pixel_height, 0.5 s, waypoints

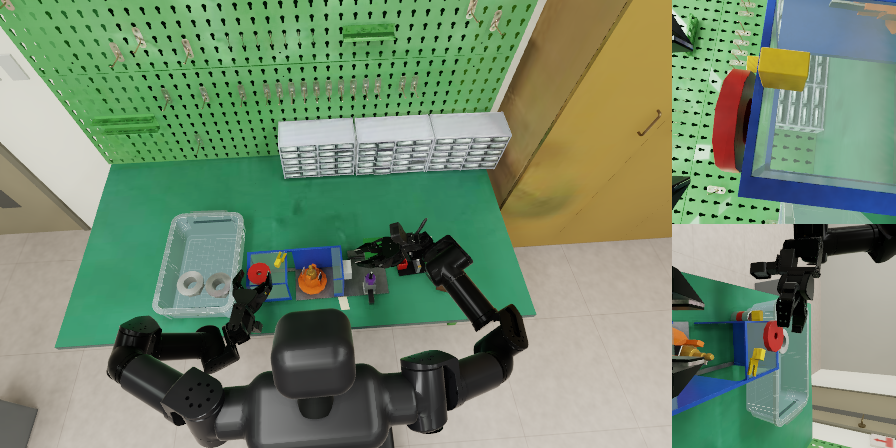R 65 1121 571, -93 37 -1, -2 -1 100, 36. L -285 1199 560, 13 9 99, -99 12 12, 89. Camera 1425, -1 85 53, 100 1 0

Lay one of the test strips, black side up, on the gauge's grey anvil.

R360257303500500500499 L257265255466501431445
